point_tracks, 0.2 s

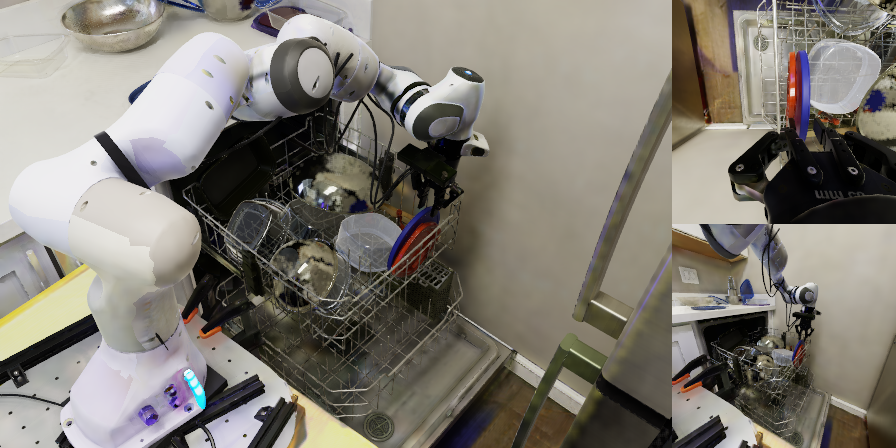R 219 -39 1368, -12 74 66, -73 -52 45, 32. Camera 711, -1 -73 -68
0: (440.4, 166.5, 1.289)
1: (437.1, 213.0, 1.356)
2: (419.6, 202.0, 1.379)

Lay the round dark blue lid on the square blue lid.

0: (439.8, 169.6, 1.298)
1: (436.2, 215.4, 1.366)
2: (419.0, 204.2, 1.389)
